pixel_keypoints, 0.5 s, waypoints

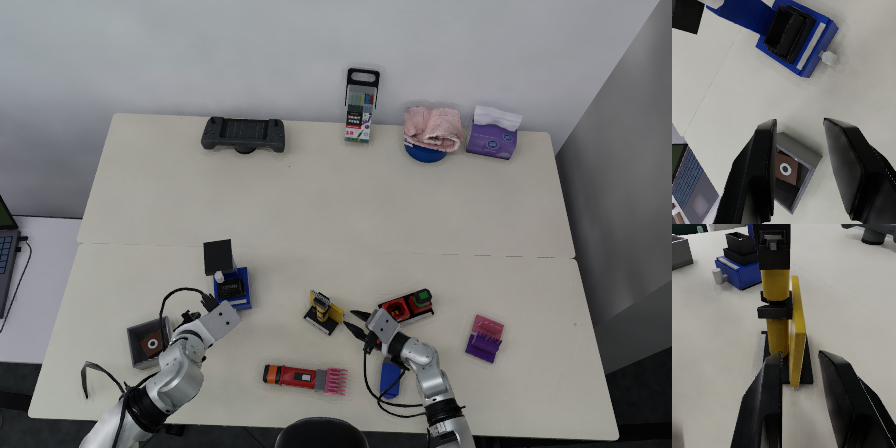R 33 198 1059, -80 -36 48, 56 -73 39, 21. L -252 189 962, -3 -13 99, 58 80 13, 28. Camera 1099, 1 -47 -88

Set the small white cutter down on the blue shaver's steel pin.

R565682500509655499522628501 L359675540364701519354662535
